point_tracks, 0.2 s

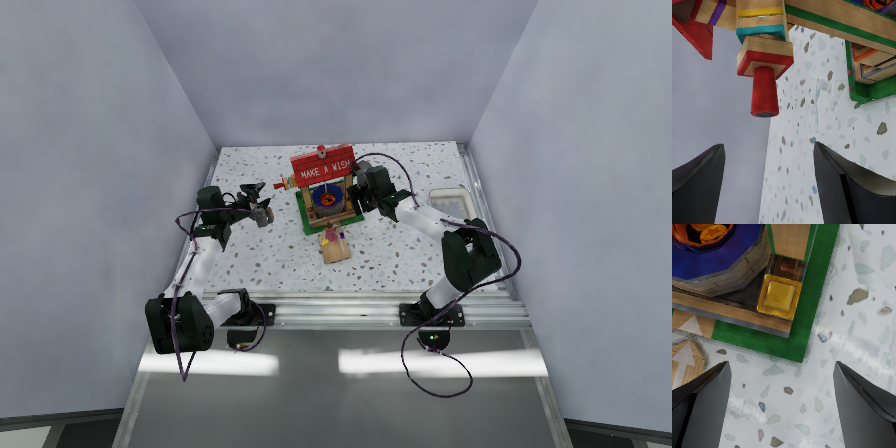R 88 -79 973, -37 -23 90, 85 -47 22, 59. L -228 -99 894, 73 -46 51, 18 85 50, 50. Camera 932, -5 -51 -86
0: (378.2, 207.6, 0.865)
1: (351.6, 206.5, 0.964)
2: (370.3, 196.4, 0.982)
10: (230.9, 209.2, 0.833)
11: (268.6, 202.8, 0.911)
12: (261.9, 183.3, 0.876)

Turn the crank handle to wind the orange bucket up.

0: (378.2, 207.5, 0.865)
1: (351.5, 206.5, 0.964)
2: (370.4, 196.2, 0.982)
10: (235.0, 202.9, 0.831)
11: (272.3, 195.3, 0.907)
12: (265.1, 175.9, 0.870)
